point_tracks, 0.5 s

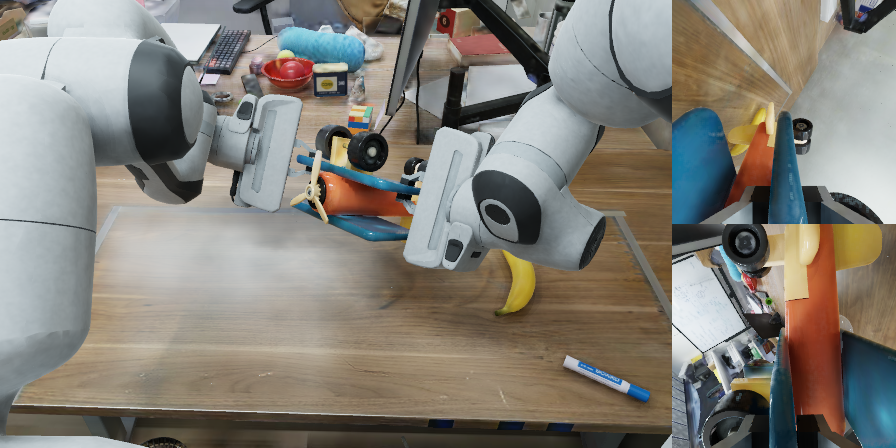R 106 -52 851, -69 -27 67, -24 96 13, 13. L -43 -108 987, 97 22 8, 23 -96 -14, 15. Camera 736, 0 -77 -64
0: (474.6, 209.3, 0.771)
1: (409.3, 178.8, 0.849)
2: (403.6, 200.0, 0.854)
10: (243.5, 146.1, 0.977)
11: (313.5, 152.1, 0.984)
12: (309.1, 171.7, 0.989)

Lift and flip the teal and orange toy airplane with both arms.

0: (483.7, 190.2, 0.737)
1: (410.1, 179.7, 0.820)
2: (405.3, 191.3, 0.814)
10: (237.6, 146.2, 0.943)
11: (305.1, 172.5, 0.953)
12: (300.2, 182.5, 0.947)
